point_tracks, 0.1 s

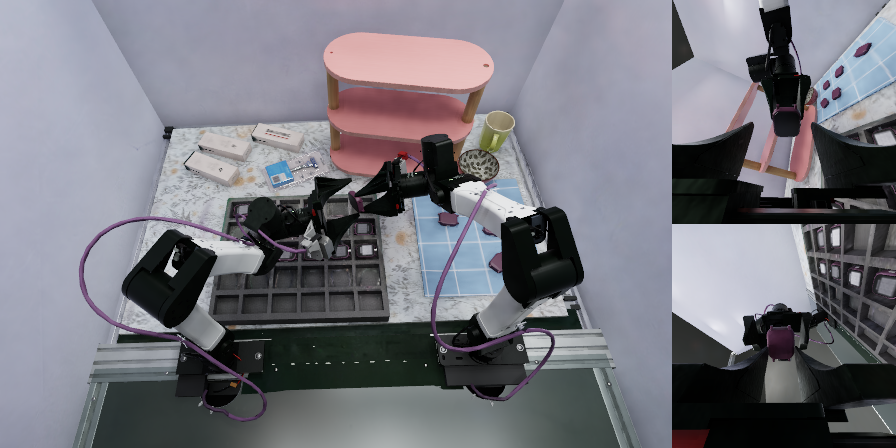R 59 -53 852, -97 12 22, 23 80 56, 40. L 33 -52 848, 97 -22 -7, 22 78 58, 90. Camera 938, -3 -51 -86
0: (416.8, 192.8, 0.825)
1: (359.7, 189.1, 0.836)
2: (364.9, 211.4, 0.869)
10: (298.7, 212.9, 0.857)
11: (355.6, 220.3, 0.880)
12: (345.6, 179.7, 0.816)

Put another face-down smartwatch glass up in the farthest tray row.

0: (416.8, 192.8, 0.825)
1: (360.2, 191.2, 0.839)
2: (364.4, 209.4, 0.866)
10: (297.8, 214.6, 0.859)
11: (354.4, 223.0, 0.883)
12: (345.1, 181.8, 0.820)
